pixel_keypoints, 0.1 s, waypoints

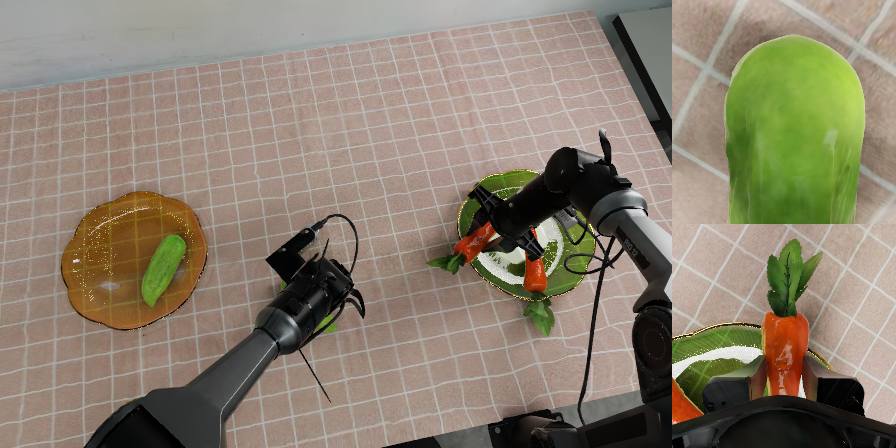R 251 25 746, -27 41 87, -66 -74 14, 30. L -51 135 744, -13 27 95, 75 -60 28, 99. Camera 767, 2 -34 -94

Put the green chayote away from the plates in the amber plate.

R699483507656531510647518504 L478604503490594495455637512
